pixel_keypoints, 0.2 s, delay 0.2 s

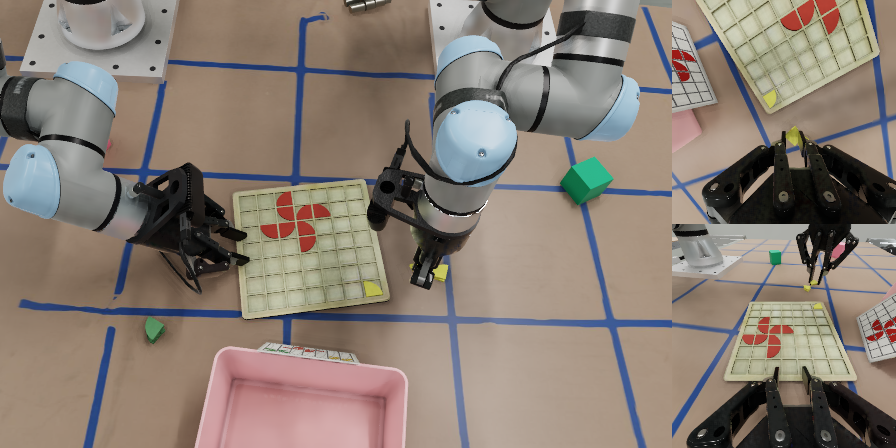R -146 36 890, 65 28 70, 15 86 -48, 40. L 124 64 857, -7 49 87, 34 -81 48, 23. Camera 817, 7 -50 -87

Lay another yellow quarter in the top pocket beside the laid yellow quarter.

R337503500403512499406560501 L576518503567571495557581511
